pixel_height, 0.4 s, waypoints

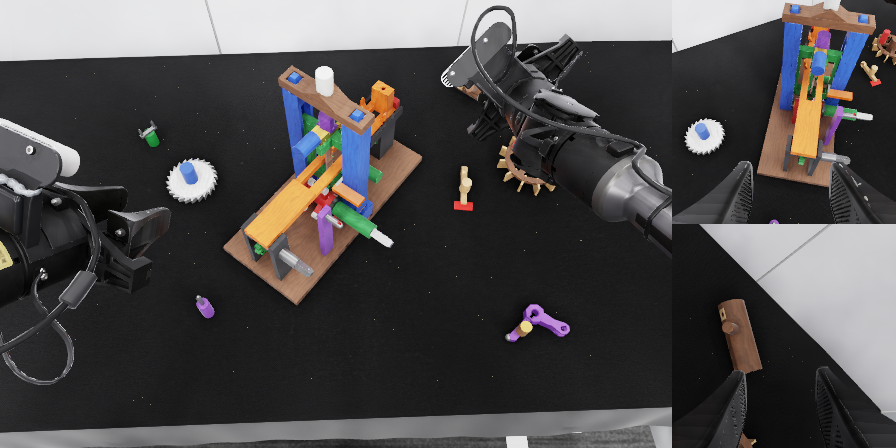R 203 529 485, 8 54 84, 66 -66 36, 36. L -180 413 232, 39 65 65, 88 -5 -48, 42. Camera 704, -2 88 47, 100 2 0

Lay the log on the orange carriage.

R494081131498489488501 L115218293503496501501
